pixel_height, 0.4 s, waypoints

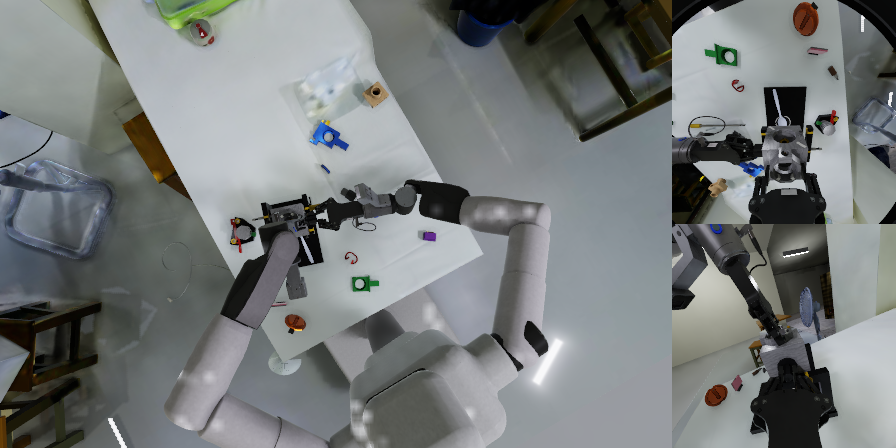R -72 1170 80, -98 -1 -19, -19 27 94, 16. L -131 1111 65, -6 97 24, -98 -1 -20, 56. Camera 1318, -1 100 5, 100 1 0

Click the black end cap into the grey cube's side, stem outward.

R313218148500500500513 L288223207500500500459
